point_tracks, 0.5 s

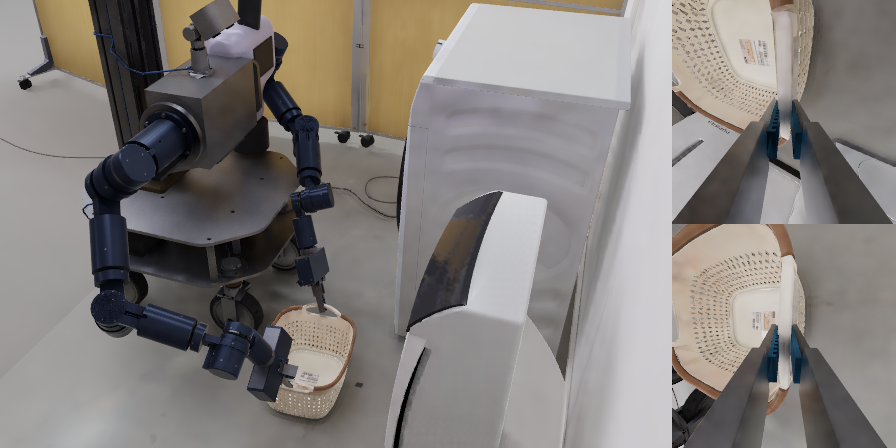R -117 394 1665, 30 54 79, -23 84 -49, 9. L -39 236 1889, 22 97 9, 24 -14 96, 9. Camera 1426, 0 -83 -56
0: (271.0, 363.7, 1.571)
1: (290.8, 376.1, 1.673)
2: (287.8, 387.2, 1.658)
10: (312.8, 266.4, 1.879)
11: (323.7, 305.9, 1.903)
12: (321.0, 308.6, 1.875)

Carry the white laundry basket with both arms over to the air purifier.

0: (271.0, 365.5, 1.571)
1: (290.3, 379.5, 1.670)
2: (288.2, 387.2, 1.660)
10: (311.4, 268.4, 1.878)
11: (322.1, 308.2, 1.899)
12: (320.3, 310.1, 1.879)
